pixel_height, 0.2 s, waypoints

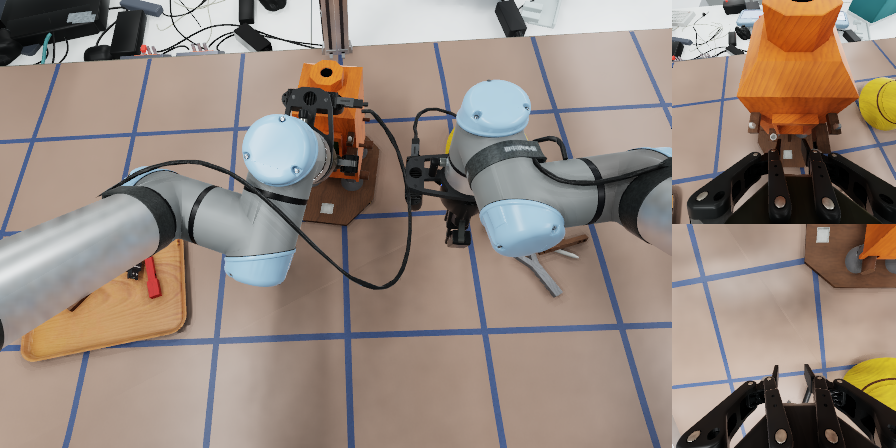R 168 708 315, 2 100 -4, 11 3 99, 43. L -56 642 418, 7 87 49, 99 0 -15, 35. Camera 798, -5 91 42, 100 5 0

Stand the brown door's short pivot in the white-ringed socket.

R465228091496494499499 L322163172500500500499
